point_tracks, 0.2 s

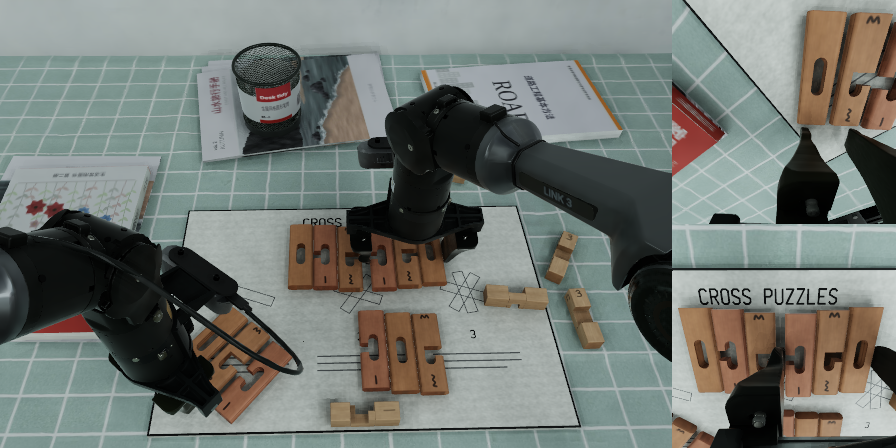R 83 32 666, -1 51 86, 100 -2 2, 86. L -158 159 557, 1 62 79, 78 48 -39, 40. Camera 560, 0 -62 -78
0: (420.1, 194.1, 0.563)
1: (361.6, 251.8, 0.665)
2: (451.3, 250.0, 0.667)
10: (141.0, 328.3, 0.462)
11: (196.6, 403.8, 0.545)
12: (155.7, 367.7, 0.568)

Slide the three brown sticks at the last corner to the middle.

0: (420.1, 194.1, 0.563)
1: (363.5, 251.8, 0.665)
2: (449.4, 250.1, 0.667)
10: (142.5, 304.4, 0.448)
11: (221.7, 397.3, 0.522)
12: (150.7, 336.4, 0.565)
